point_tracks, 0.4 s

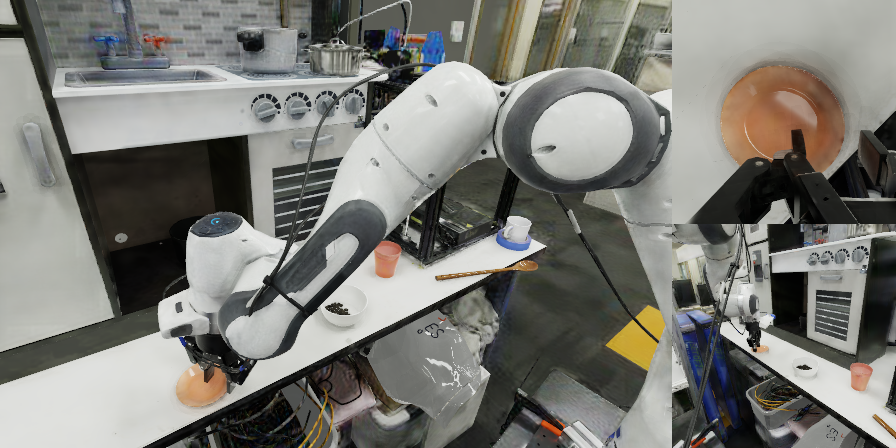R -214 289 686, -15 84 52, 92 31 -24, 44. Camera 626, 4 -88 -48
0: (219.3, 335.6, 0.624)
1: (205.7, 373.2, 0.694)
2: (234.9, 387.3, 0.679)

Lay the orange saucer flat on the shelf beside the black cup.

0: (217.9, 341.4, 0.637)
1: (203.5, 379.0, 0.704)
2: (233.1, 391.8, 0.691)
